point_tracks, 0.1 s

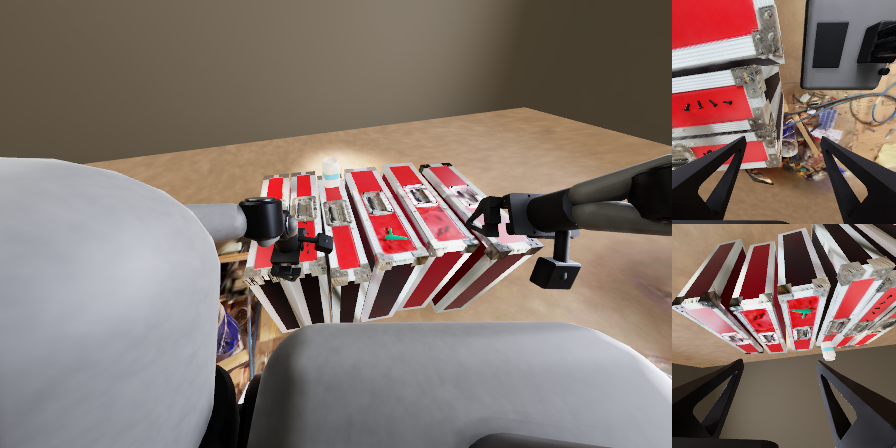R 315 0 375, -3 17 99, -100 -4 -3, 89. L -114 109 518, 2 69 73, 0 73 -69, 90. Base. Camera 549, 0 -70 -71
0: (569.4, 209.6, 0.257)
1: (520.3, 225.2, 0.377)
2: (467.0, 223.2, 0.373)
10: (285.4, 235.6, 0.431)
11: (291.4, 282.2, 0.481)
12: (297.4, 247.4, 0.556)
base: (0.000, 0.000, 0.000)

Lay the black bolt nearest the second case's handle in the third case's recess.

base: (0.010, 0.000, 0.000)
